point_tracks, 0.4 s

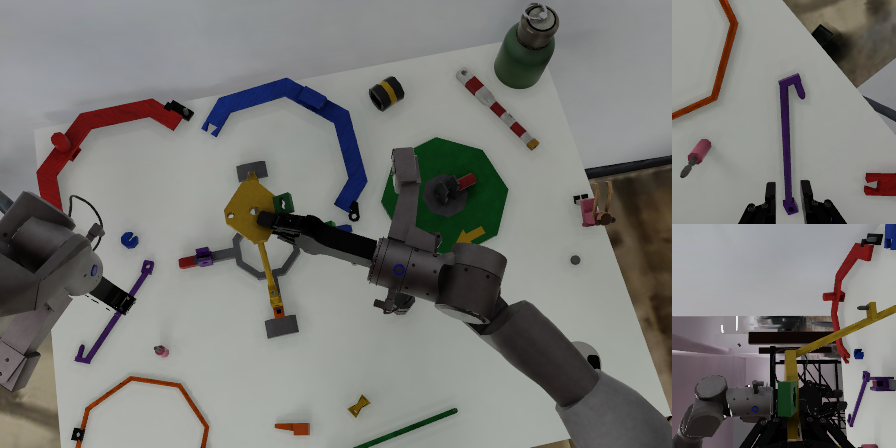R -85 -2 839, -95 -29 10, 0 31 95, 10. L -298 100 926, 0 31 95, -87 -48 15, 22. Camera 960, 0 -31 -95
0: (360.2, 250.7, 0.828)
1: (265.1, 218.3, 0.825)
2: (267.5, 226.0, 0.854)
10: (84.3, 277.7, 0.812)
11: (102.7, 290.7, 0.930)
12: (128.2, 306.1, 0.923)

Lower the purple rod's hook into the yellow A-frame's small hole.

0: (360.2, 250.7, 0.828)
1: (265.6, 219.7, 0.830)
2: (267.2, 224.8, 0.849)
10: (87.8, 279.9, 0.826)
11: (105.6, 292.6, 0.943)
12: (130.5, 307.6, 0.937)
